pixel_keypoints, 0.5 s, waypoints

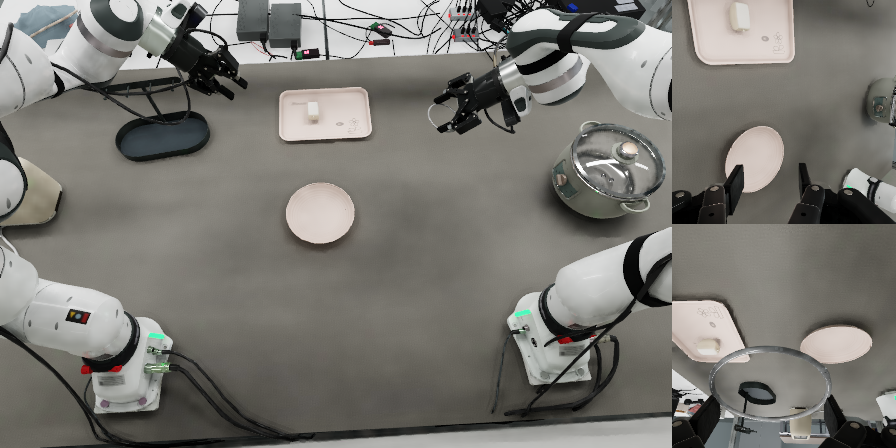R 256 -274 1024, -72 27 63, -1 91 -41, 86. L -237 -320 962, 66 38 65, 75 -30 -59, 50. Camera 1081, -1 -44 -90

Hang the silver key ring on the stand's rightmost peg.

R573300513529308498529347503 L396268547447293526435315528
